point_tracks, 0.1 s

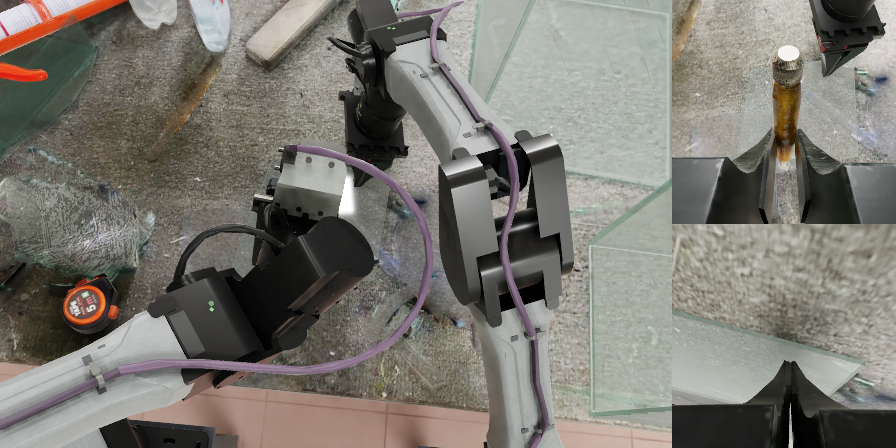R 31 -68 854, -23 34 91, 97 4 23, 0. L -39 -11 682, 10 -65 75, 98 20 4, 15. Camera 804, 0 -32 -95
0: (384.1, 133.8, 0.744)
1: (351.3, 174.8, 0.851)
2: (365.2, 175.5, 0.856)
10: (282.7, 293.4, 0.592)
11: (316.0, 217.0, 0.683)
12: (285.1, 210.7, 0.682)

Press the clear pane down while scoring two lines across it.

0: (380.6, 142.6, 0.773)
1: (351.2, 181.0, 0.881)
2: (364.9, 181.5, 0.885)
10: (257.7, 273.0, 0.583)
11: (274.0, 222.7, 0.694)
12: (256.8, 218.1, 0.690)
